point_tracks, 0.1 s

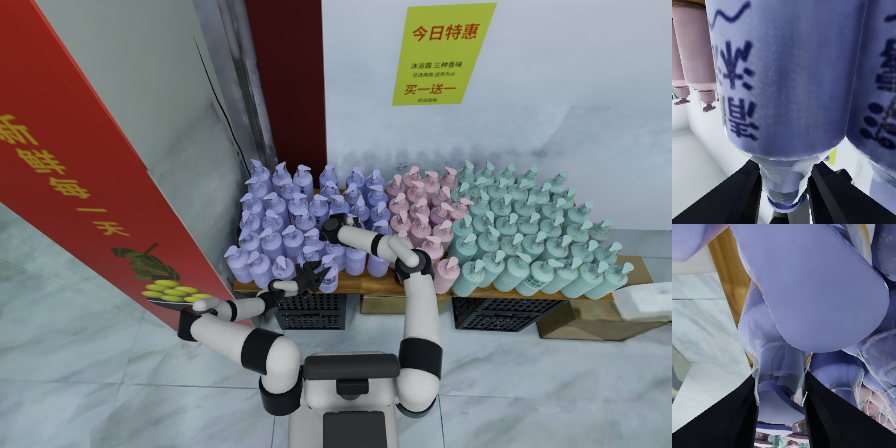R 75 69 1266, 34 52 78, 5 -84 54, 32. L -38 146 1245, 74 -47 48, -67 -62 40, 32. Camera 1308, 0 -53 -85
0: (346.2, 225.8, 1.172)
1: (356.7, 249.6, 1.252)
2: (357.0, 237.0, 1.280)
10: (298.4, 284.5, 1.187)
11: (320.4, 260.6, 1.255)
12: (330.1, 270.5, 1.234)

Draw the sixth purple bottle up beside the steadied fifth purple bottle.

0: (347.9, 230.5, 1.155)
1: (359.9, 249.1, 1.246)
2: (356.3, 239.3, 1.267)
10: (298.7, 284.0, 1.186)
11: (321.8, 261.2, 1.252)
12: (329.5, 269.2, 1.235)
